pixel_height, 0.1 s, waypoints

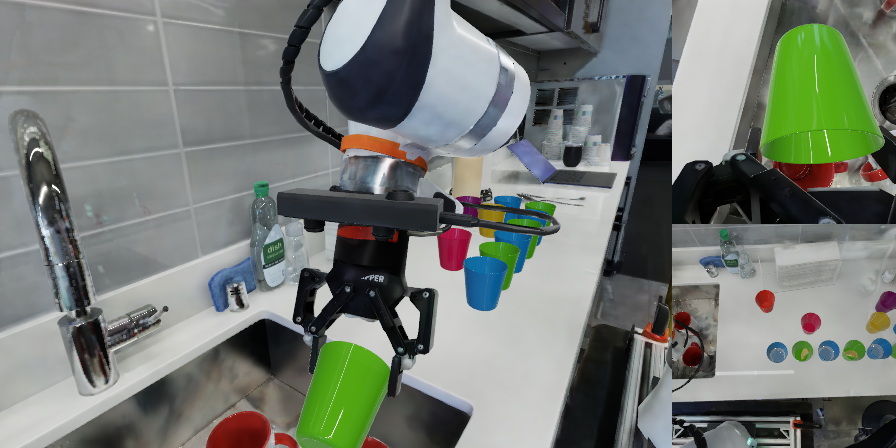R 6 263 298, -18 90 -40, -92 0 40, 78. Camera 375, -1 31 95, 100 4 0

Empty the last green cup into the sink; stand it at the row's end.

R348382113456499519459
